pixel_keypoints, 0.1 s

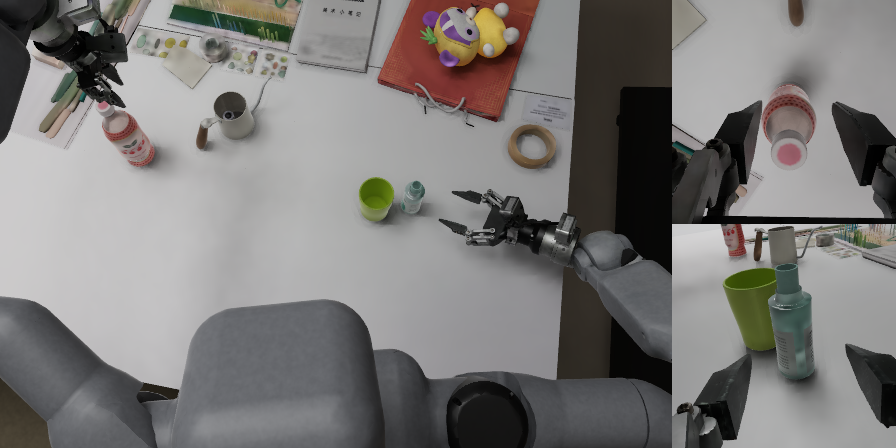R 231 -34 1142, -85 -32 42, 45 -85 28, 65. L -398 -241 1039, 17 26 95, 21 93 -29, 47. Camera 1159, -1 -31 -95

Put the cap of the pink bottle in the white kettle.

R671503500604504499622447501 L198259468257328470245278471
